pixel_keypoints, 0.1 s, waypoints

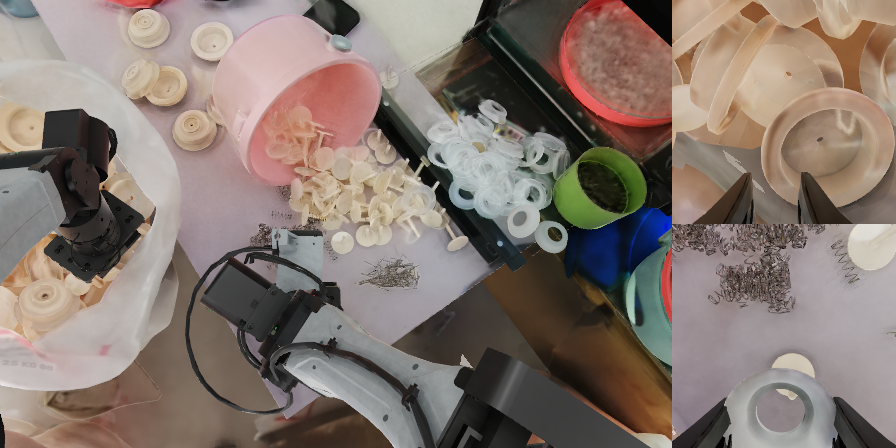R -49 103 698, -5 -5 100, 100 -1 5, 49. L -307 41 696, -20 34 92, 53 -76 39, 24. Camera 775, 0 -27 -96

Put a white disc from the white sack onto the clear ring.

R461645509445613509488611506 L251503502282531500262564502
